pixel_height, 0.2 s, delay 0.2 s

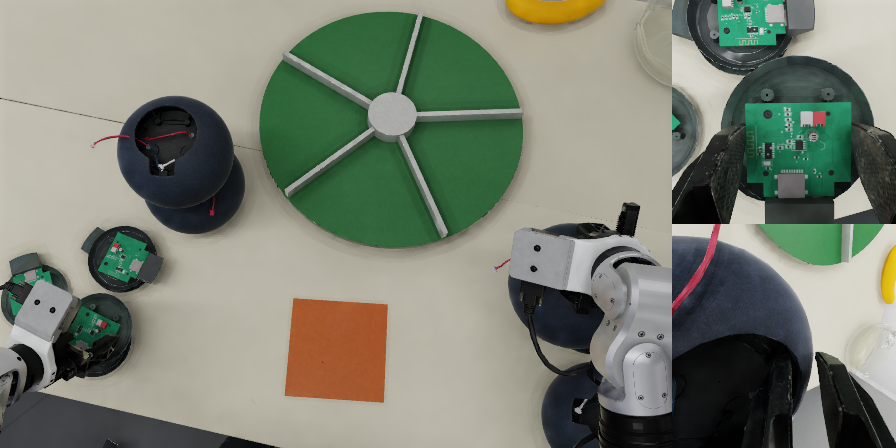R 262 627 202, 8 82 57, 7 -57 82, 12. L -300 764 127, 29 82 49, 90 -6 -43, 56. Camera 842, 0 95 33, 100 0 0

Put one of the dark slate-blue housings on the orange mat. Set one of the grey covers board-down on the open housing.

R451267176494463503488 L112318087517508481484
